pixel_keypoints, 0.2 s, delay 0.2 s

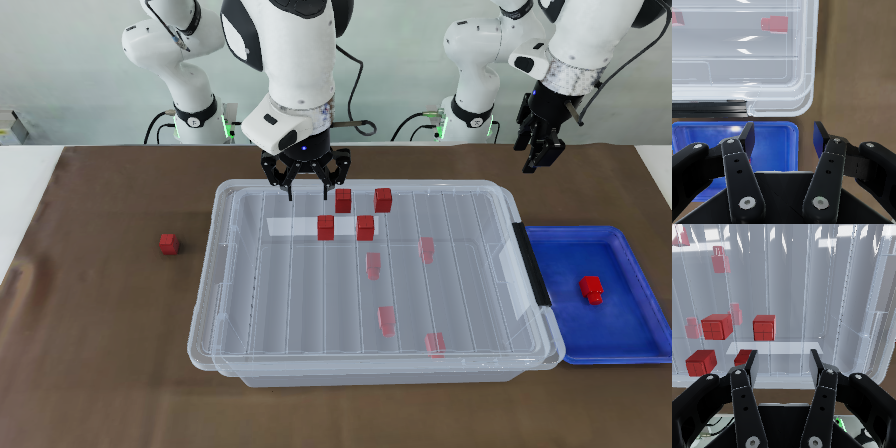R -48 -53 767, -2 59 81, -100 1 -3, 56. L 350 -123 825, -2 59 80, -2 -80 59, 56. Camera 886, 3 -59 -80

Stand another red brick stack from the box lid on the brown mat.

R490423571508489563470490563 L714323500682382498693422502
